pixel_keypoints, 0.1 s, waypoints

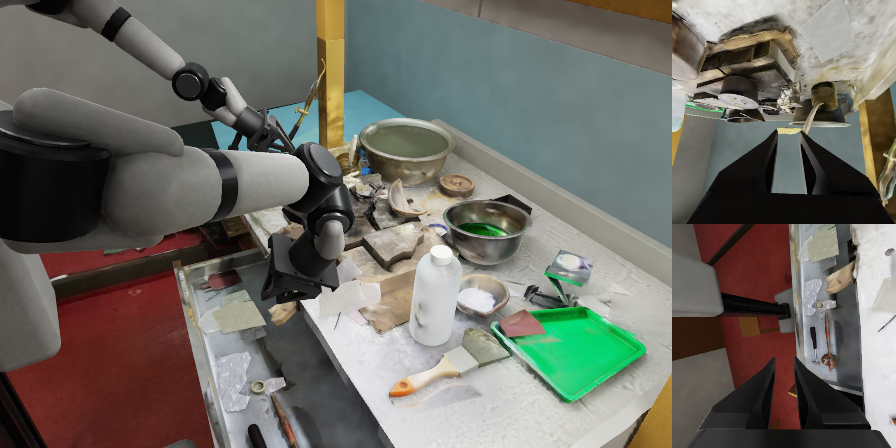R -91 103 733, -57 61 56, 81 29 51, 22. L -100 -159 1092, 76 48 44, -14 -54 83, 26. Camera 839, 0 -82 -57

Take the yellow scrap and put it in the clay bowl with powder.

R486521505428584508450595504 L403339483452380477452392481
